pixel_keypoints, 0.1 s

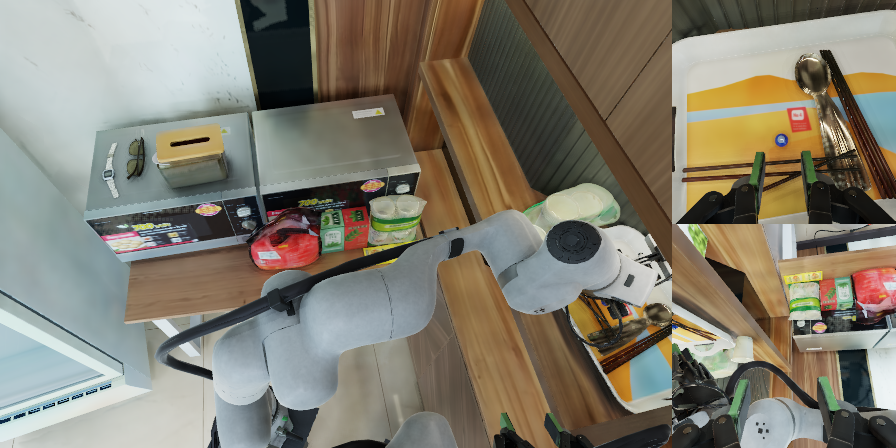R 286 297 654, 4 -28 96, -100 1 4, 57. L 550 138 878, 61 33 72, 16 84 -51, 31. Camera 1331, 0 -52 -85

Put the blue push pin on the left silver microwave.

R727881500714796500666795500 L759581502776622501762583504
